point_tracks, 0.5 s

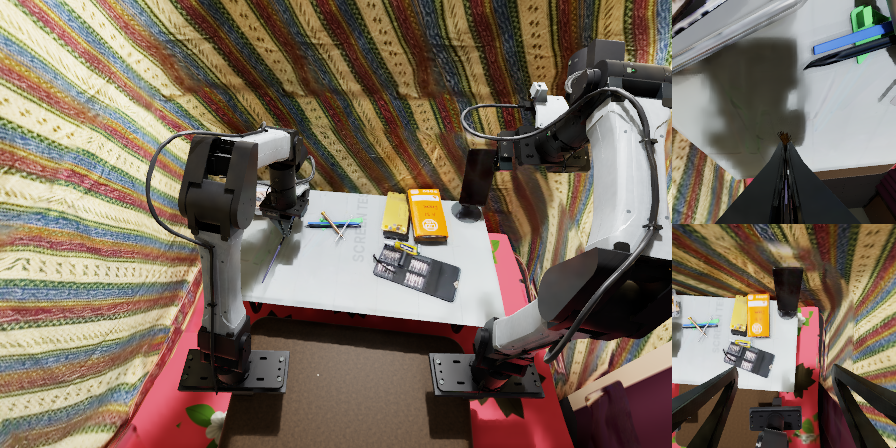R 346 -108 656, 0 21 98, 100 3 0, 98. L -123 17 885, -3 76 65, 96 19 -18, 5. Camera 746, 0 -64 -77
0: (565.0, 136.4, 0.539)
1: (491.7, 164.7, 0.657)
2: (556.1, 166.3, 0.656)
10: (283.5, 191.2, 0.807)
11: (291.3, 231.9, 0.882)
12: (281.7, 229.9, 0.887)

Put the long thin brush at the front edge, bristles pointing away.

10: (266.8, 194.9, 0.820)
11: (275.5, 233.7, 0.898)
12: (267.8, 232.9, 0.900)
